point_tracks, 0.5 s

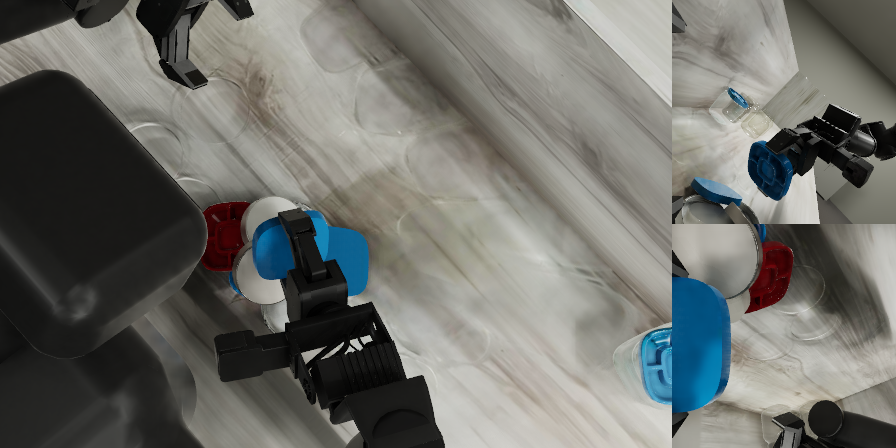R -56 21 1072, -35 -64 68, 4 -74 -67, 89. L -121 -187 1053, 67 74 -11, -53 58 62, 107. Camera 1201, 0 -17 -99
0: (323.5, 314.4, 0.990)
1: (288.1, 274.6, 1.108)
2: (288.5, 206.8, 1.035)
10: (162.8, -12.6, 1.066)
11: (205.8, 97.8, 1.092)
12: (256.7, 21.8, 1.013)

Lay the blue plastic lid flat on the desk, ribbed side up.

0: (355.5, 288.6, 0.995)
1: (316.2, 227.8, 1.097)
2: (301.4, 185.6, 1.015)
10: (162.8, -12.0, 1.066)
11: (206.6, 98.2, 1.091)
12: (256.8, 21.2, 1.013)
